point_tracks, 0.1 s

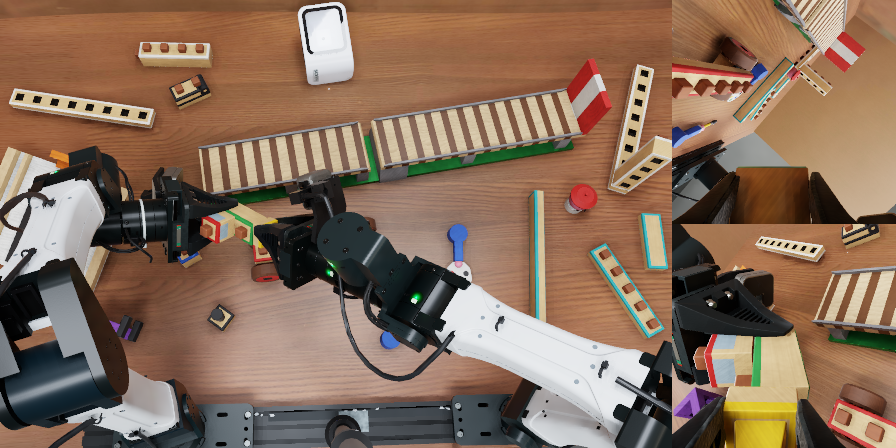R -85 8 731, -77 -32 56, 64 -28 72, 30. L -150 -12 786, 91 -8 41, 15 -86 -49, 31. Camera 910, 1 -31 -95
0: (341.7, 262.9, 0.664)
1: (256.2, 236.0, 0.713)
2: (284.2, 224.7, 0.749)
10: (138.6, 221.8, 0.737)
11: (229.9, 199.3, 0.774)
12: (228.0, 230.8, 0.799)

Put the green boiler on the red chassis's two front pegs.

0: (342.4, 265.9, 0.675)
1: (268.1, 236.4, 0.738)
2: (279.1, 232.1, 0.752)
10: (138.7, 221.1, 0.736)
11: (229.7, 208.5, 0.780)
12: (228.9, 220.9, 0.789)
